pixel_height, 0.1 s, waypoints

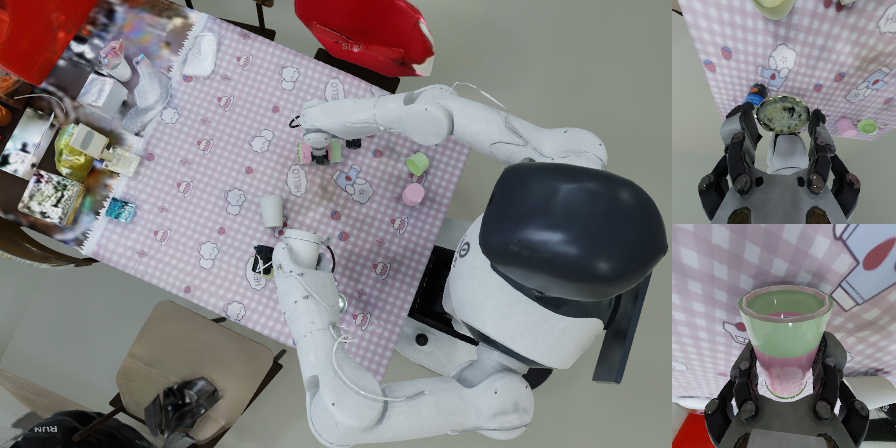R -56 1364 432, 1 100 0, 5 0 -100, 74. L -78 1180 76, 0 100 0, 18 0 98, 68. Camera 1388, -1 99 15, 100 1 0

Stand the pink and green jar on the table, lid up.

R320153025499499501459 L308264207501500500459
